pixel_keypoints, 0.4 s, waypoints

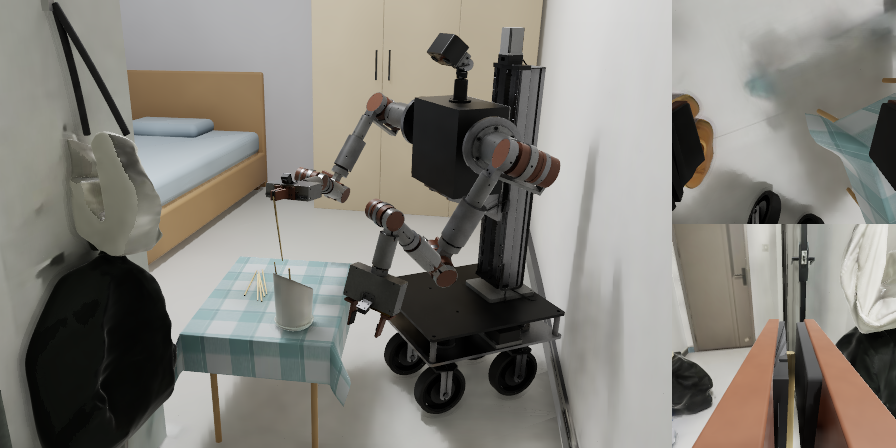R -170 -81 1690, -44 19 -88, -90 -11 43, 4. L 74 257 1520, -23 94 25, -84 -32 44, 72. Camera 923, 0 -94 -34

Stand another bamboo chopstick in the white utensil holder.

R460450495441460496437460494 L540586500
